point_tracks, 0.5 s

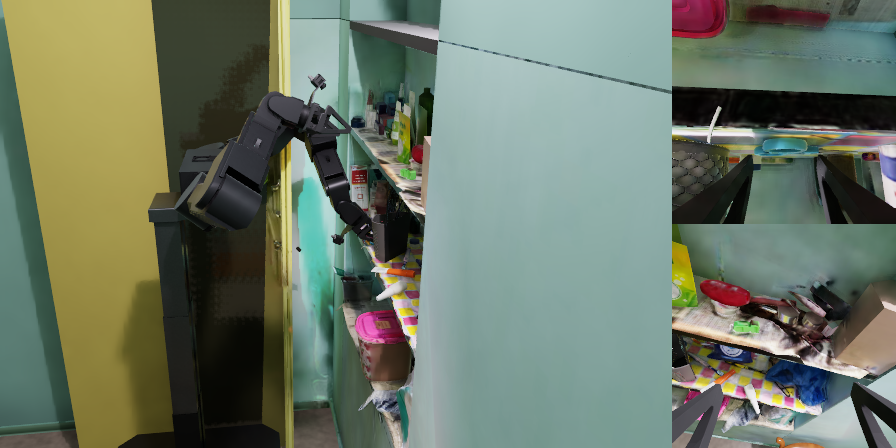R 12 -223 1484, 92 30 25, 24 7 -97, 99. L 129 44 2026, 67 64 39, -22 -33 92, 49. Camera 758, 0 -94 -34
0: (293.8, 113.1, 1.454)
1: (335.0, 132.4, 1.541)
2: (347.2, 128.6, 1.426)
10: (351.3, 213.8, 1.979)
11: (372.5, 233.7, 2.058)
12: (378.4, 241.2, 1.994)

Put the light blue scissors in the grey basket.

10: (350.7, 215.8, 1.980)
11: (371.6, 235.9, 2.059)
12: (377.5, 243.5, 1.996)
